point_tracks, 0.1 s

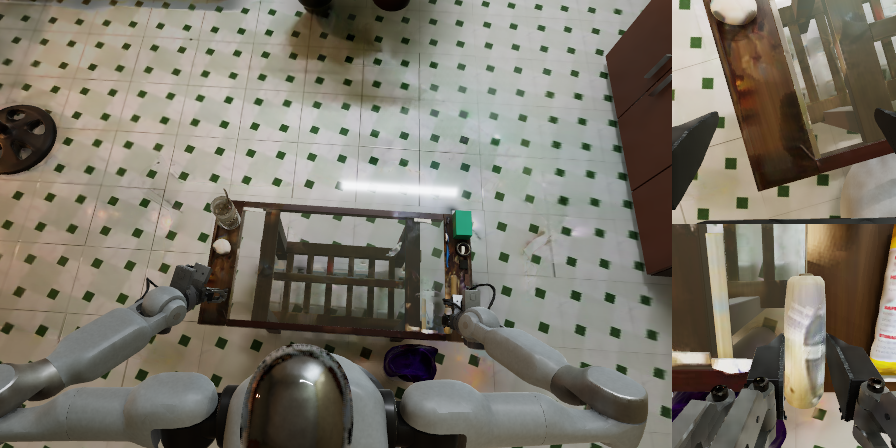R 360 309 1411, -1 18 98, 100 9 0, 26. L -369 181 1318, 12 -5 99, 95 31 -10, 98. Camera 1473, 1 -36 -93
0: (459.3, 322.1, 1.293)
1: (441.3, 319.9, 1.411)
2: (455.7, 321.1, 1.411)
10: (194.8, 292.7, 1.199)
11: (230.6, 291.1, 1.312)
12: (194.4, 278.3, 1.324)

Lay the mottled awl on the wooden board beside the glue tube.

0: (464.3, 324.7, 1.311)
1: (448.6, 323.0, 1.430)
2: (459.0, 323.7, 1.429)
10: (194.8, 292.7, 1.199)
11: (230.7, 291.1, 1.312)
12: (194.4, 278.3, 1.324)
